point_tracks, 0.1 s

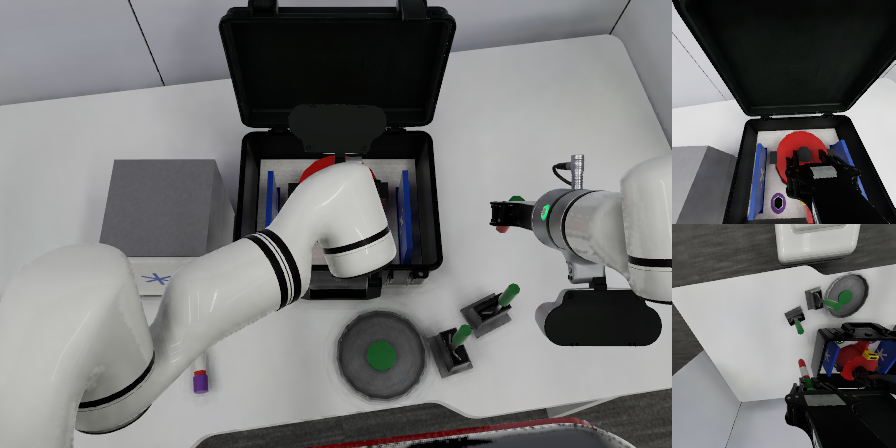R 211 -16 688, 0 -9 100, -100 1 0, 19. L 11 -52 794, -1 -18 98, 100 0 1, 46. Camera 827, 0 -42 -91
0: (554.5, 218.1, 0.568)
1: (533.1, 210.0, 0.688)
2: (500.2, 210.2, 0.688)
10: (346.1, 197.0, 0.676)
11: (368.2, 185.2, 0.794)
12: (319.5, 185.4, 0.793)

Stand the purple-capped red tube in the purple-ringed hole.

0: (535.2, 218.6, 0.569)
1: (509.3, 210.4, 0.689)
2: (492.2, 210.5, 0.689)
10: (332.0, 207.1, 0.641)
11: (357.2, 194.5, 0.760)
12: (306.0, 194.2, 0.759)
